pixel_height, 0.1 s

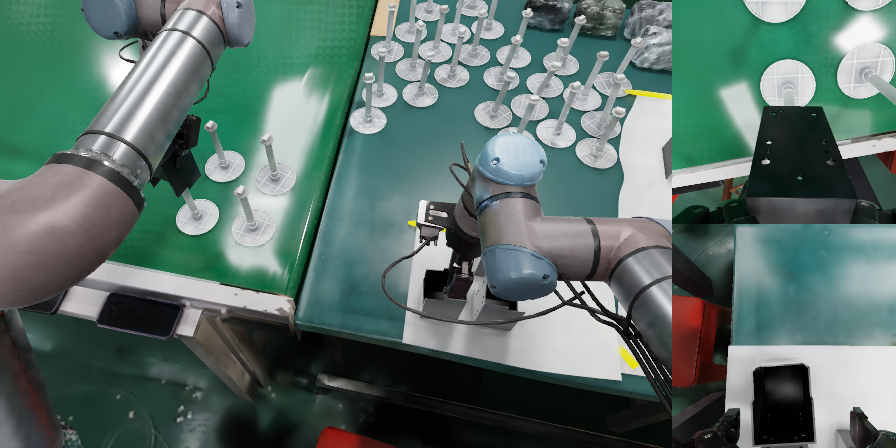R 177 751 367, -7 100 1, 20 0 98, 87. L -349 664 567, -21 86 -46, 91 -1 -42, 63. Camera 880, -3 85 53, 100 4 0

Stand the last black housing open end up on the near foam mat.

R452257151506500526501 L159148244501500500460
